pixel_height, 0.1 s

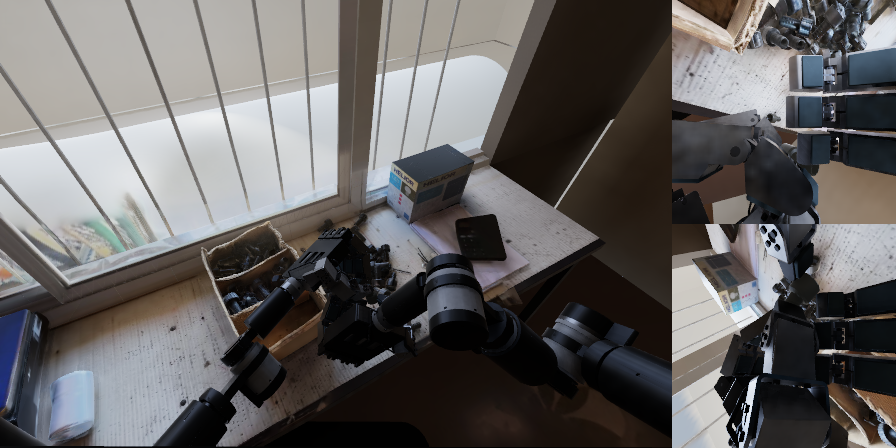R 77 619 385, 16 9 98, 91 -39 -11, 12, tips -113 -68 128, -102 -101 120, -65 -103 115, -43 -121 112. L 76 598 401, 62 71 -35, 14 33 93, 0, tips -114 76 122, -85 80 107, -55 90 105, -34 108 99. Base. Camera 779, 0 71 71, 100 0 0

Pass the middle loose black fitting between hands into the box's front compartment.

R370300159500501500499t500500500i500499500m500500500r500500500 L370288181500500500534t501492508i482526523m476535525r478535523 B500500500
